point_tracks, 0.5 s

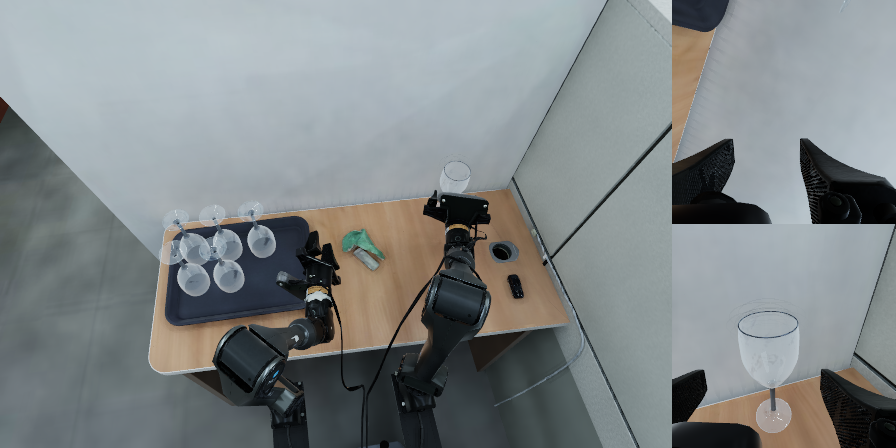R 316 -70 1067, 19 -65 74, 98 15 -11, 99. L -39 45 984, 1 -81 58, -52 -50 -69, 55. Camera 1047, -3 -54 -84
0: (456.9, 226.9, 0.978)
1: (432.6, 194.3, 1.074)
2: (478.1, 200.8, 1.061)
10: (318.5, 286.7, 0.915)
11: (311.3, 235.0, 0.958)
12: (328.2, 249.2, 1.010)

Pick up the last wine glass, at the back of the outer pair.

0: (458.1, 207.0, 1.025)
1: (434.6, 177.4, 1.121)
2: (478.2, 183.5, 1.108)
10: (318.6, 286.7, 0.915)
11: (311.4, 234.9, 0.958)
12: (328.4, 249.3, 1.010)
